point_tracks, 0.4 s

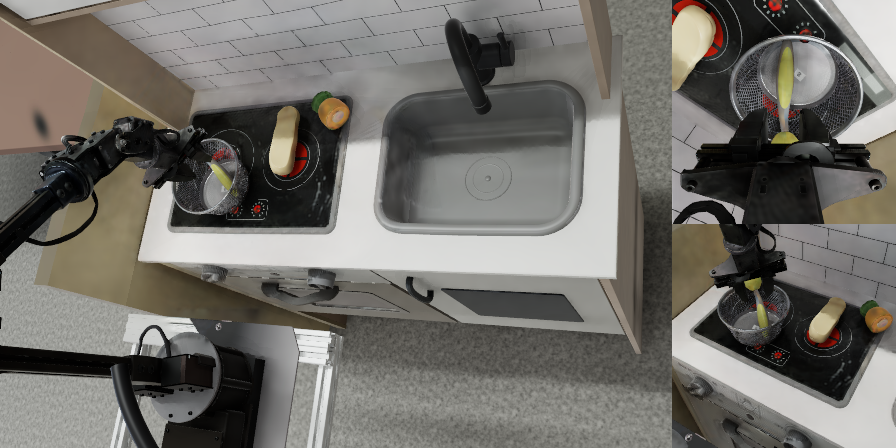R -189 -82 863, 38 3 93, -68 69 26, 27. Camera 700, -45 -29 -84
0: (132.6, 150.4, 0.752)
1: (204.2, 149.4, 0.857)
2: (182.0, 174.7, 0.869)

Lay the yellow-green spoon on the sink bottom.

0: (155.0, 154.8, 0.792)
1: (221.0, 154.5, 0.897)
2: (199.5, 178.5, 0.909)
